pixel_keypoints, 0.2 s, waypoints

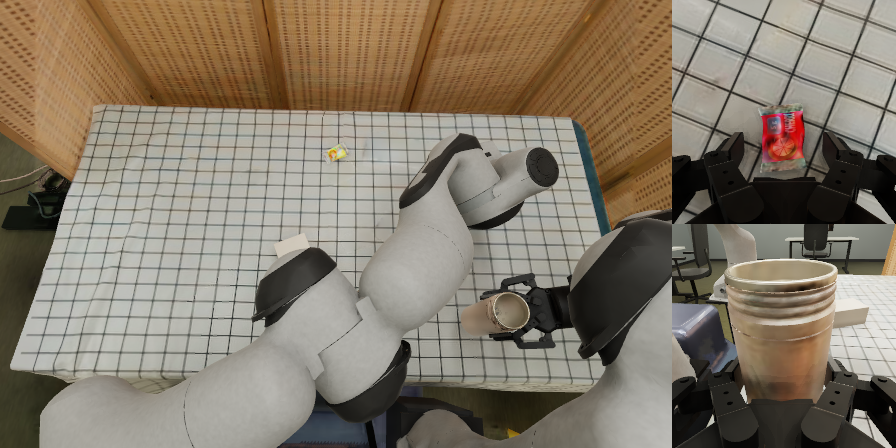R 299 177 701, -95 19 24, -10 -93 36, 63. L 306 -75 936, -13 6 99, 93 -34 14, 68. Camera 863, 1 -36 -93

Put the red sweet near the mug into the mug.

R723624500657654510652620490 L642445500626452497610461503
